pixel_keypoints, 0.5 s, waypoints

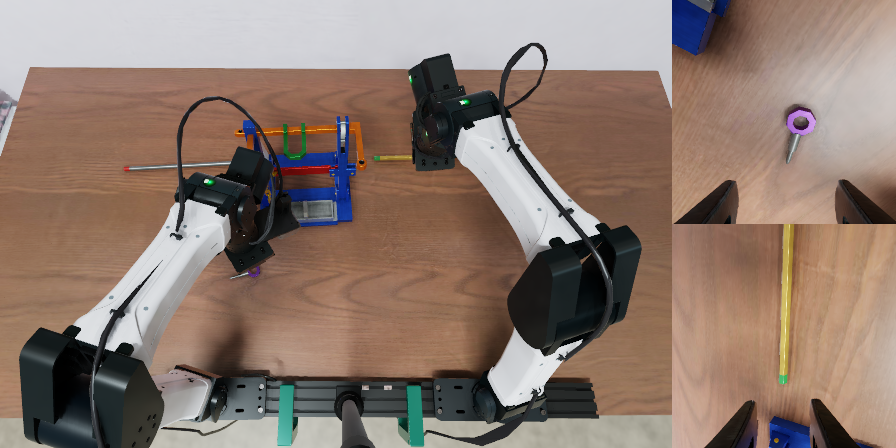R 171 -148 742, 7 -7 100, 7 100 6, 26. L -159 48 711, -7 31 95, 52 82 -23, 47. Camera 796, 1 -34 -94

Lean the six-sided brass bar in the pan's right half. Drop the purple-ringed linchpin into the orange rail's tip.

R616333618601358604603386592 L433510543427569523417525524
